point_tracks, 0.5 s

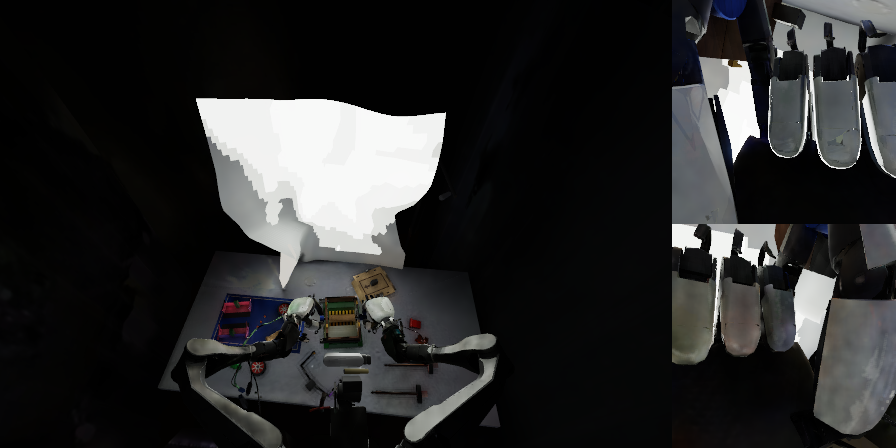R 110 362 1171, -78 29 55, 4 91 -42, 15, tips 44 92 67, 46 51 73, 26 76 6, 41 75 -7, 54 72 -21. L -56 369 1171, 93 17 32, -8 -77 63, 22, tips 45 -94 67, 45 -46 69, 25 -71 7, 30 -78 -18, 50 -69 -22. Camera 1209, 1 -64 -77
0: (391.4, 313.0, 1.105)
1: (363.9, 312.3, 1.178)
2: (364.5, 321.5, 1.164)
3: (0.044, 0.092, 0.067)
4: (0.046, 0.051, 0.073)
5: (0.026, 0.076, 0.006)
6: (0.041, 0.075, -0.007)
7: (0.054, 0.072, -0.021)
10: (291.4, 316.5, 1.133)
11: (321.3, 313.6, 1.184)
12: (321.8, 324.0, 1.158)
13: (0.045, -0.094, 0.067)
14: (0.045, -0.046, 0.069)
15: (0.025, -0.071, 0.007)
16: (0.030, -0.078, -0.018)
17: (0.050, -0.069, -0.022)

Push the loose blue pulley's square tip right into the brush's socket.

0: (391.6, 312.9, 1.105)
1: (364.2, 314.1, 1.175)
2: (364.6, 319.4, 1.167)
3: (0.044, 0.093, 0.067)
10: (293.5, 316.5, 1.134)
11: (323.5, 316.1, 1.177)
12: (323.8, 321.1, 1.165)
